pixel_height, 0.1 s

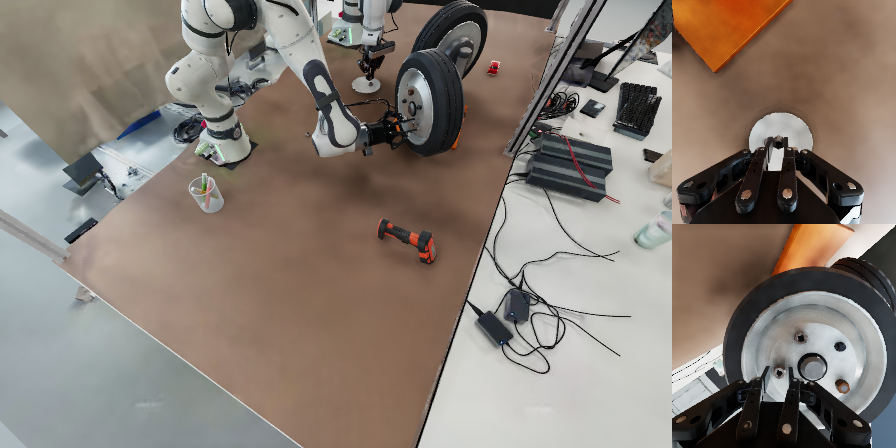R 252 693 882, 96 0 30, -23 -61 76, 34. L 142 791 1368, 0 100 0, -87 0 -49, 21. Camera 863, -2 83 56, 100 2 0

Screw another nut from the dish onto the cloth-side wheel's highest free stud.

R412125170500500500497 L370076072500500500480
